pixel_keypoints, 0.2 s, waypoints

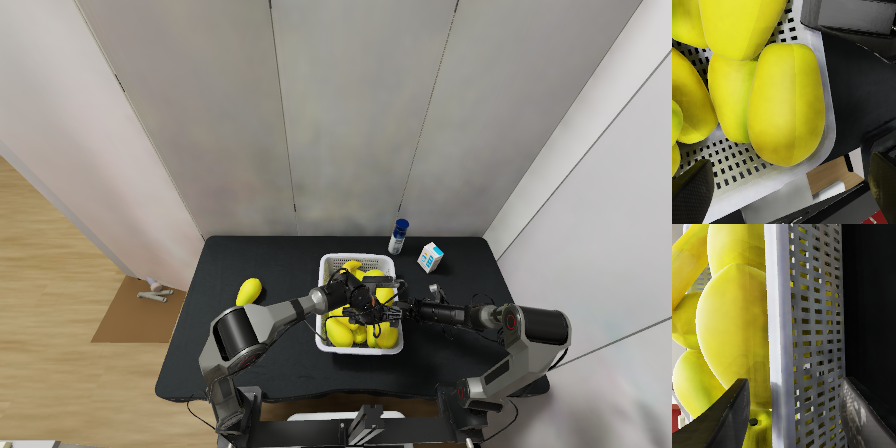R 207 270 927, -78 6 63, 54 56 62, 46. L 122 277 813, 39 58 71, 90 -8 -43, 88. Camera 977, 3 -64 -76

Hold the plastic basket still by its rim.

R601633499561620503567630496 L534630542564655539531651534
